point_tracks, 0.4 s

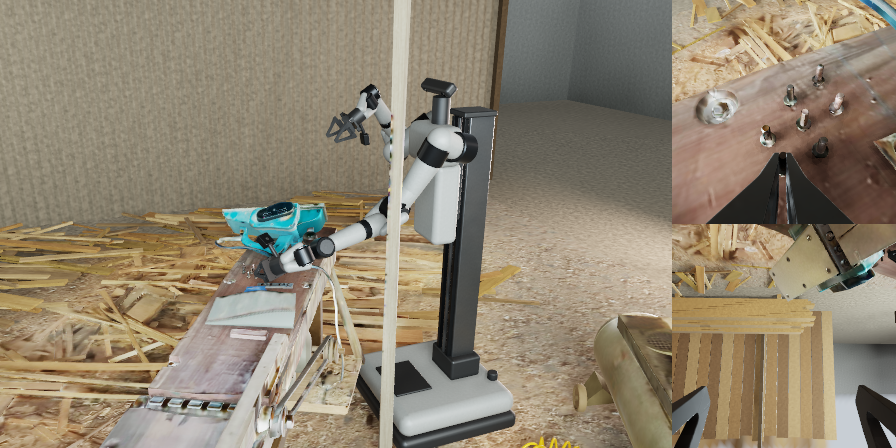R -10 -316 2167, -75 66 -4, 34 34 -88, 89. L -250 157 1895, -73 28 62, 57 -26 78, 4. Camera 818, 0 -94 -34
0: (358.1, 115.6, 2.171)
1: (328.4, 134.0, 2.215)
2: (338.4, 140.3, 2.119)
10: (282.9, 264.3, 1.820)
11: (260.1, 272.2, 1.904)
12: (255.0, 274.7, 1.885)

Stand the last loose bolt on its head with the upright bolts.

10: (283.3, 264.7, 1.820)
11: (261.9, 271.5, 1.910)
12: (253.5, 275.8, 1.878)
